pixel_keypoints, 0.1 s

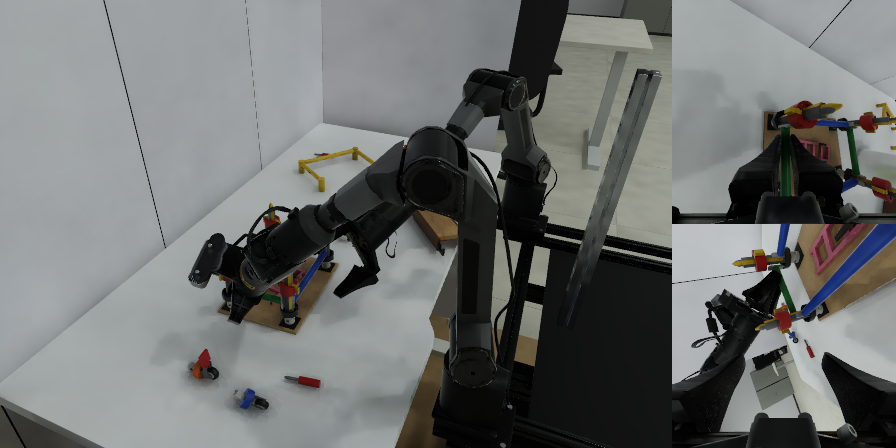R -12 76 850, -71 63 -32, 40 73 56, 99. L -161 112 882, -33 31 89, 31 -85 42, 12. Camera 643, 0 -84 -55

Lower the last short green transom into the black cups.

R542500500477529498508604502 L421572501409588497405604503
